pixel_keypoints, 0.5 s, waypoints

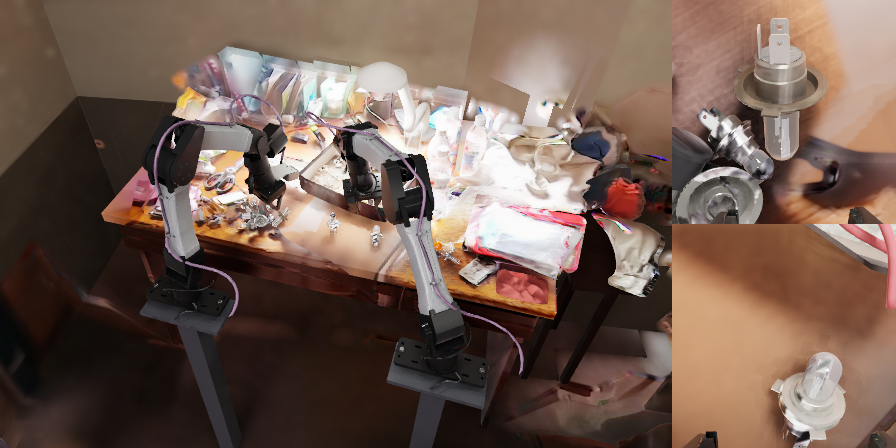R 83 -44 1426, 18 67 72, 98 -18 -8, 42. L -176 -57 1456, 15 62 77, 71 48 -52, 31. Camera 1038, 0 -73 -68

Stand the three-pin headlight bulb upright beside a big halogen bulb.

R524428496521481494541475494 L426425500444477499430462502
